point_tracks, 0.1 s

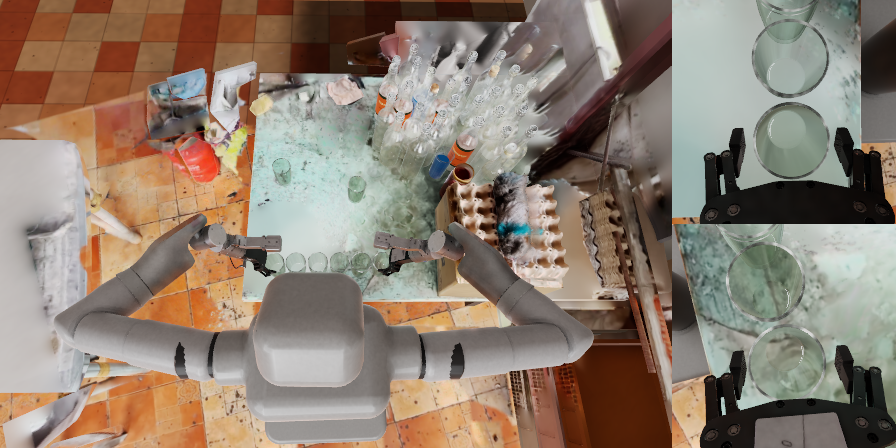R 152 109 1187, -54 21 82, 18 -92 35, 68. L -198 111 1180, 53 30 79, 2 93 -36, 69. Camera 1282, 2 -35 -94
0: (411.6, 253.4, 1.089)
1: (382.7, 272.5, 1.171)
2: (386.4, 245.6, 1.202)
10: (244.0, 250.3, 1.084)
11: (271.4, 273.7, 1.164)
12: (272.7, 246.0, 1.196)

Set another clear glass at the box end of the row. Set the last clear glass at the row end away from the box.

0: (408.0, 239.2, 1.085)
1: (379.8, 259.5, 1.169)
2: (384.3, 232.5, 1.200)
10: (243.6, 237.6, 1.082)
11: (272.3, 260.0, 1.164)
12: (271.3, 232.4, 1.195)
